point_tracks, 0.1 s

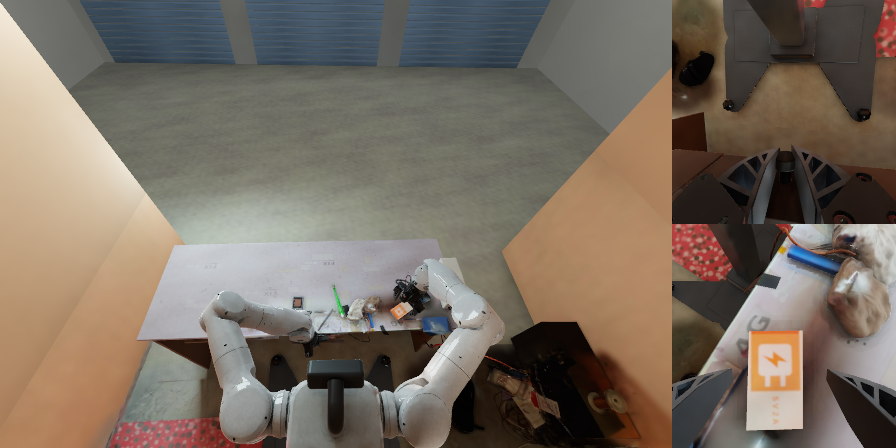R 305 368 1208, -28 72 64, -55 -66 51, 79. L -96 553 1220, 16 63 76, -99 13 9, 20. Camera 1246, 1 -62 -78
0: (415.8, 290.6, 1.132)
1: (411.0, 314.6, 1.183)
2: (396.1, 296.6, 1.234)
10: (308.7, 337.0, 1.129)
11: (310.6, 345.5, 1.222)
12: (319.1, 344.8, 1.218)

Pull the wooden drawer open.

0: (415.7, 290.5, 1.132)
1: (411.0, 314.6, 1.183)
2: (396.0, 296.5, 1.234)
10: (308.7, 341.2, 1.118)
11: (312.8, 349.3, 1.210)
12: (317.1, 349.0, 1.208)
